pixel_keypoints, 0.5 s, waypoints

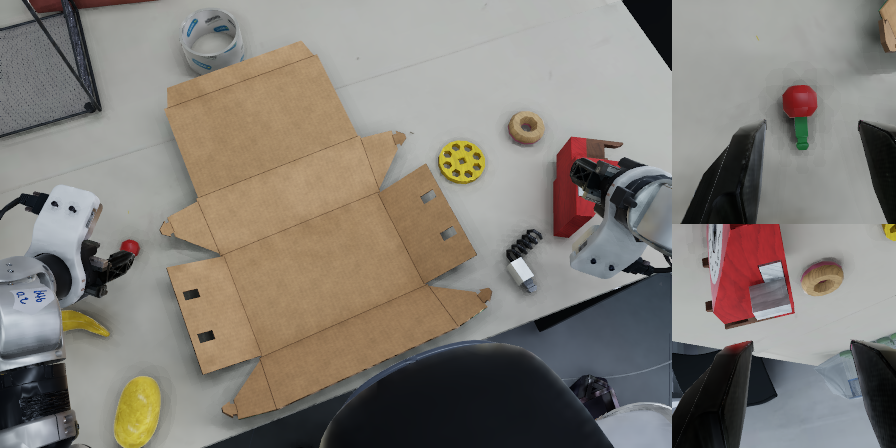R 292 -55 610, 3 -32 95, -94 -34 -8, 44. L -264 32 647, 17 -19 97, 95 28 -12, 42. Camera 674, 0 -36 -93

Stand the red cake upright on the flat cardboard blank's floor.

R811509502795434480740424494 L213562506303545509251524508
